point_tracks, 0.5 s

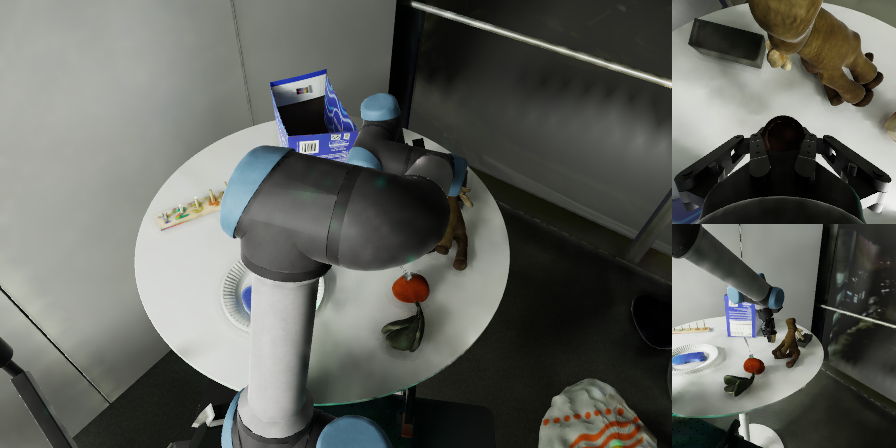R 158 -46 1136, 25 65 72, 0 74 -67, 41. Camera 870, 0 -67 -75
0: (392.8, 169.2, 1.049)
1: (399.5, 196.6, 1.156)
2: (401.7, 214.4, 1.115)

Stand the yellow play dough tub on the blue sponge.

0: (389.1, 168.6, 1.045)
1: (396.7, 201.9, 1.138)
2: (397.3, 207.9, 1.125)
